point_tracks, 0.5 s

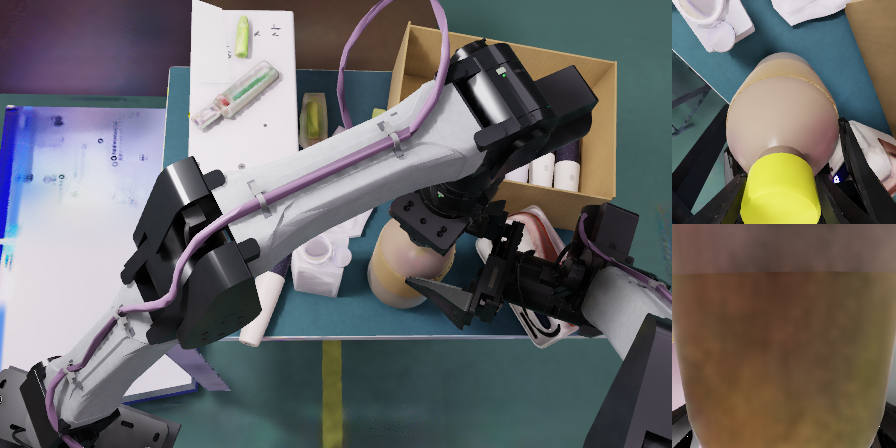R 106 27 788, -92 -31 23, -38 85 -36, 83. L 97 1 733, -8 36 93, 63 -70 33, 33. Camera 863, 8 -35 -93
0: (537.3, 284.2, 0.760)
1: (446.2, 209.5, 0.806)
2: (415.6, 289.3, 0.769)
10: (457.4, 176.1, 0.622)
11: (444.1, 207.1, 0.742)
12: (414.2, 242.6, 0.725)

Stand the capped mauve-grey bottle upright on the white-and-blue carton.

0: (537.4, 283.8, 0.760)
1: (440.3, 224.6, 0.799)
2: (422.0, 272.5, 0.777)
10: (455.1, 182.6, 0.636)
11: (438.5, 215.0, 0.755)
12: (412.2, 246.2, 0.739)
